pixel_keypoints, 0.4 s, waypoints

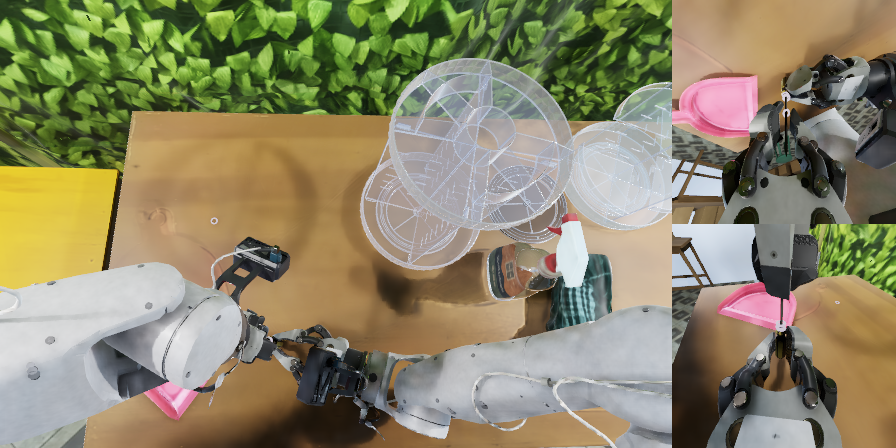R -96 190 627, -95 -25 17, 29 -93 24, 14. L -112 167 566, 12 33 94, 91 35 -24, 8. Camera 720, 7 -29 -96

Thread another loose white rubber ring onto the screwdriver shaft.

R512713500438686502443668497 L389663485433681486409663491
